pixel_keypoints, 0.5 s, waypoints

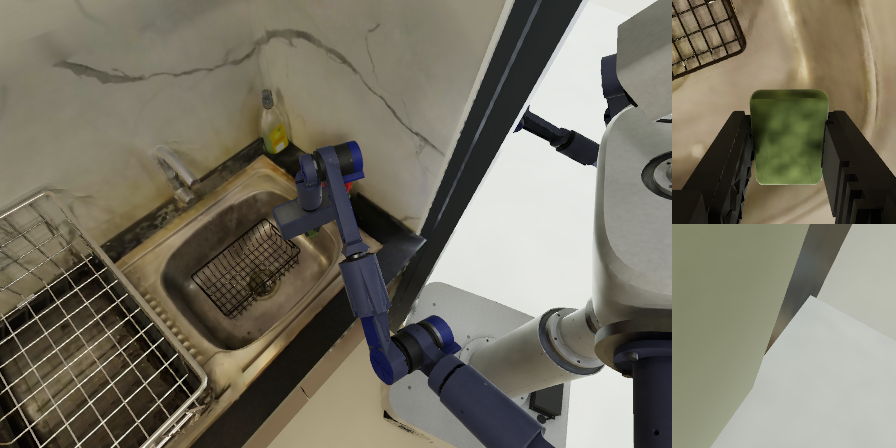R 230 -295 1078, -84 -11 52, 28 -92 26, 82. L -59 14 843, -4 37 93, 90 -39 20, 21. Camera 946, 0 -53 -85

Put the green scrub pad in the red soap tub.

L492420533497441534485443541
